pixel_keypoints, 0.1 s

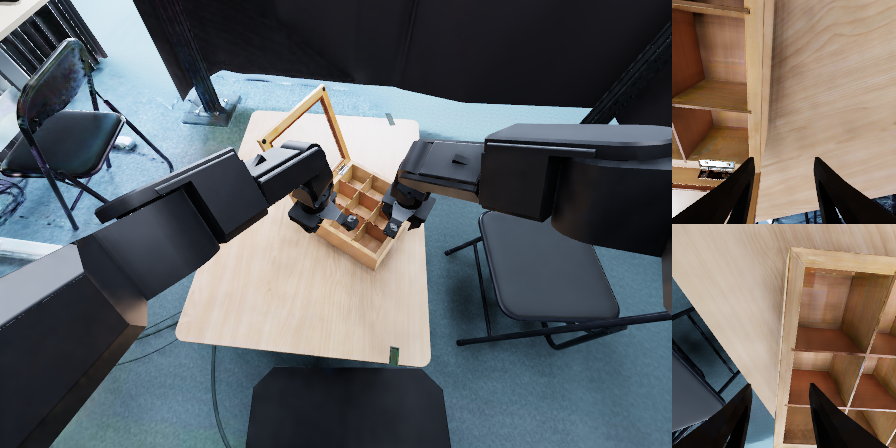R 156 -5 719, -1 54 84, -86 -44 26, 45. L -55 -4 718, -7 45 89, -50 76 -42, 45. Base. Camera 735, -1 -50 -87

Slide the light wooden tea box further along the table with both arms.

R576450500578507498551487501 L477457500469515498485480502 B505509490
